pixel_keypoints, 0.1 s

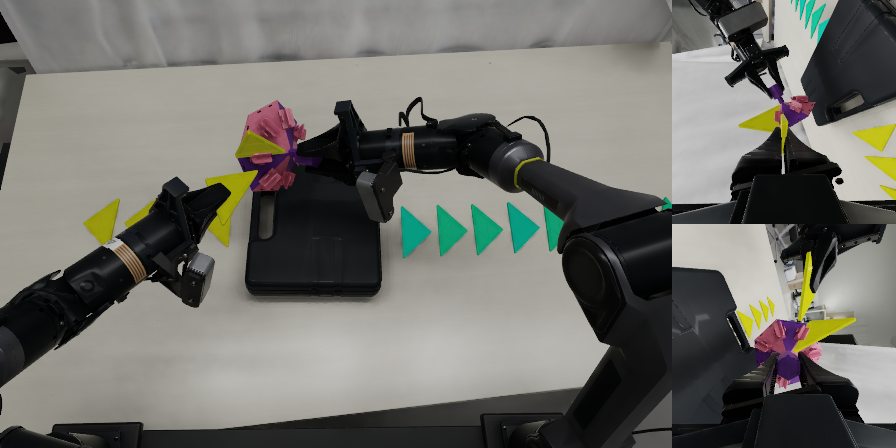R -35 -92 670, -94 3 34, -29 -59 -75, 26. L -149 -34 613, 60 -55 58, -30 52 80, 4. Camera 762, 4 -44 -90

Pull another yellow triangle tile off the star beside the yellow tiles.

R560391499478408486473393515 L267581476341487478342474484
